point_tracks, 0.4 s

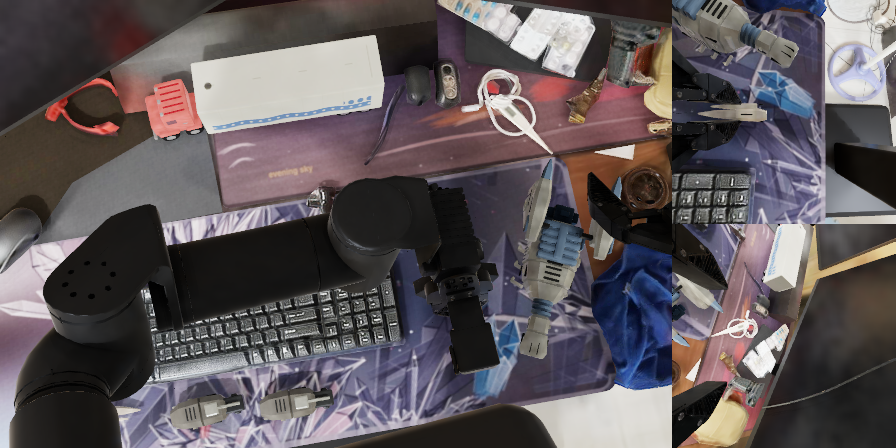R 323 -84 921, -36 -60 71, 90 -43 10, 108. L 157 101 1064, 18 36 91, -97 23 10, 22. Camera 1088, 0 -20 -98
0: (703.0, 212.6, 0.836)
1: (578.9, 172.6, 0.915)
2: (679.3, 123.7, 0.928)
10: (454.7, 274.5, 0.954)
11: (443.0, 307.1, 1.066)
12: (475.6, 299.8, 1.062)

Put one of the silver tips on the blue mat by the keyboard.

10: (453.5, 275.8, 0.962)
11: (450.5, 306.1, 1.073)
12: (465.8, 302.7, 1.071)
